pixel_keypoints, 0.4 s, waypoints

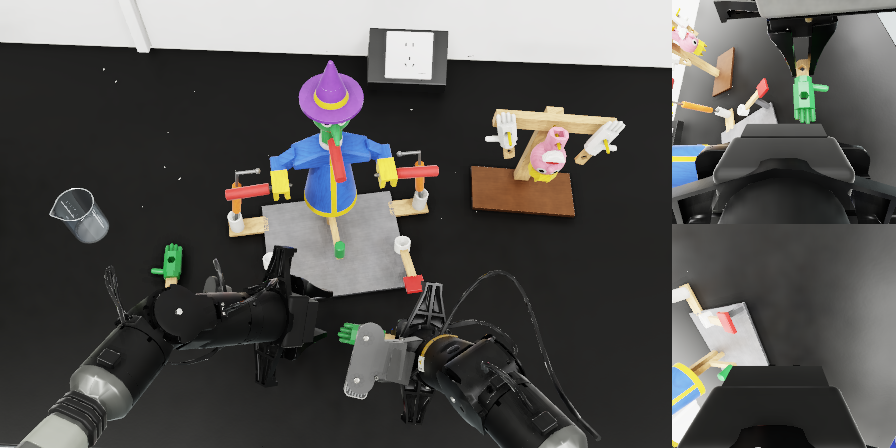R 83 153 738, -20 0 98, -15 99 -3, 16. L -23 112 724, 67 7 74, -15 99 4, 45. Camera 824, 1 -49 -87

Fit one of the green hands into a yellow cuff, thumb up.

R598710500565665500563689500 L417658513491700495499629506
